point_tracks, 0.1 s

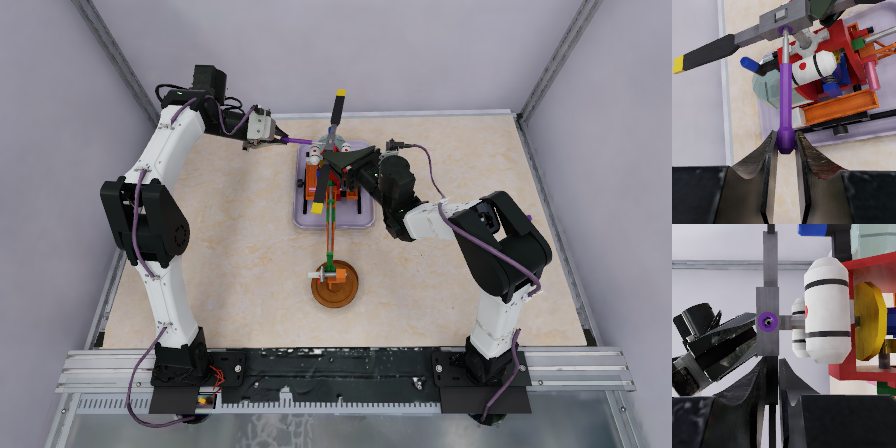R -15 -156 839, -60 -68 43, 5 50 87, 10. L -125 -200 853, 90 10 42, -12 99 3, 14. Camera 855, -2 -49 -87
0: (362.3, 189.7, 0.788)
1: (329.3, 152.1, 0.826)
2: (330.1, 160.6, 0.852)
10: (230.4, 127.9, 0.802)
11: (282.0, 145.9, 0.853)
12: (283.7, 131.2, 0.852)

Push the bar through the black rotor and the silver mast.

0: (362.3, 189.7, 0.788)
1: (329.4, 153.5, 0.831)
2: (329.9, 159.2, 0.848)
10: (231.8, 128.1, 0.802)
11: (283.6, 142.9, 0.853)
12: (284.6, 134.4, 0.852)
